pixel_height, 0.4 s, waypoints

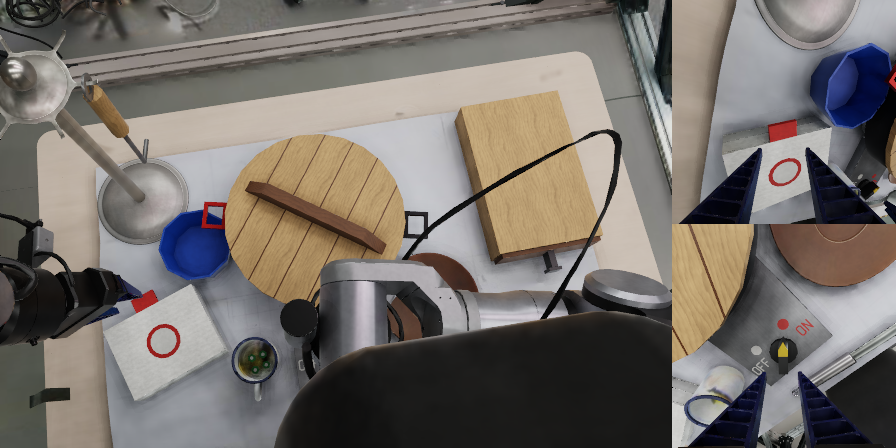R 5 863 46, -2 100 0, 81 2 -58, 34. L -305 862 123, 31 93 20, 81 -37 45, 45. Camera 967, 0 96 27, 100 0 0

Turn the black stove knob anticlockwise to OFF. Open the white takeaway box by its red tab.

R337358102500501498499 L125302105500500500499
